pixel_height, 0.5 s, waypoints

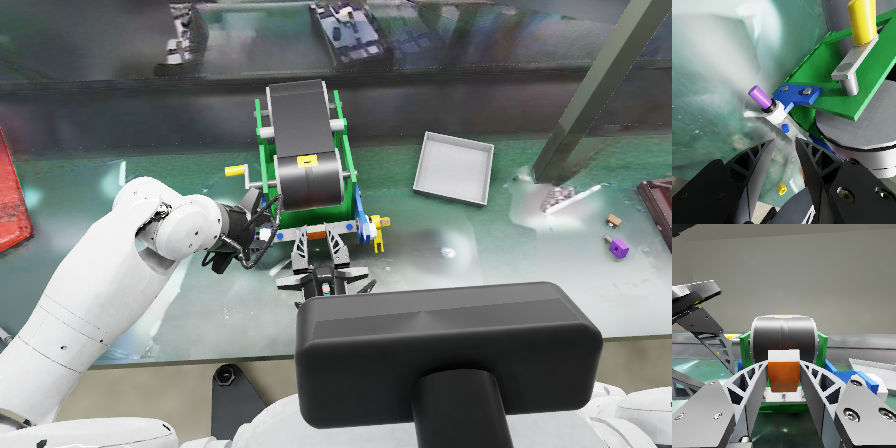R -34 713 391, -15 0 99, 99 0 15, 31. L -124 730 401, 37 85 38, 45 -52 72, 35. Camera 872, 0 87 50, 100 0 0

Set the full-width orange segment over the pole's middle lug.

R316234148500500500469 L266235143500500500501
